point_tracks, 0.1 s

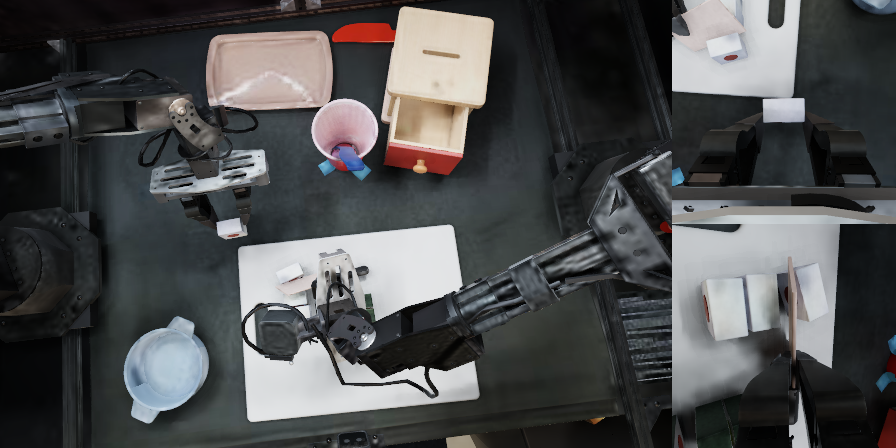R -21 88 664, -30 -21 93, -13 -96 -26, 2. L -158 -5 642, 9 57 81, -98 17 -1, 35. Camera 714, -1 -19 -98
0: (348.1, 312.5, 0.553)
1: (323.7, 287.9, 0.667)
2: (321.7, 274.6, 0.662)
10: (202.6, 165.2, 0.544)
11: (212.3, 223.6, 0.642)
12: (248.4, 217.2, 0.642)

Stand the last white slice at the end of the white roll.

0: (341.6, 309.5, 0.541)
1: (323.3, 288.5, 0.659)
2: (321.2, 276.2, 0.655)
10: (202.6, 165.1, 0.544)
11: (223.7, 221.5, 0.642)
12: (236.9, 219.1, 0.642)
